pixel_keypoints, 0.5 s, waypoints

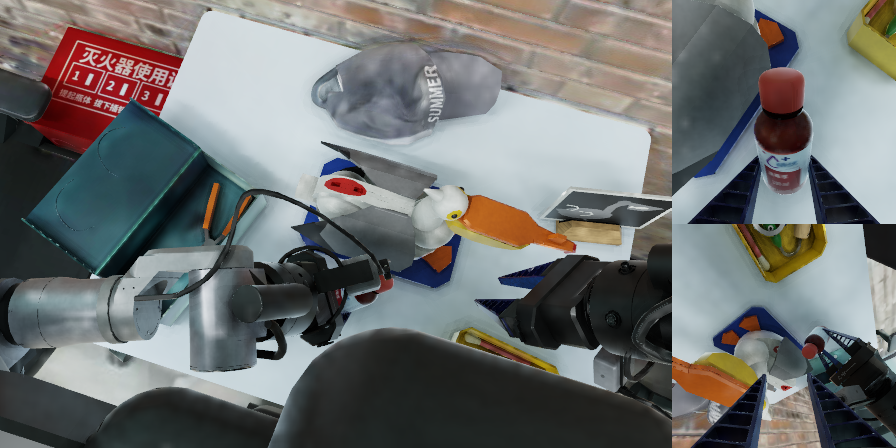R 188 82 668, -42 8 90, -74 55 -39, 43. L 9 106 812, 48 8 87, 27 93 -23, 45. Camera 872, 0 -26 -97

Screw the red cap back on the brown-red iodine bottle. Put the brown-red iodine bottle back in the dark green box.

R739609501675579502640629499 L381543439413583464404566454
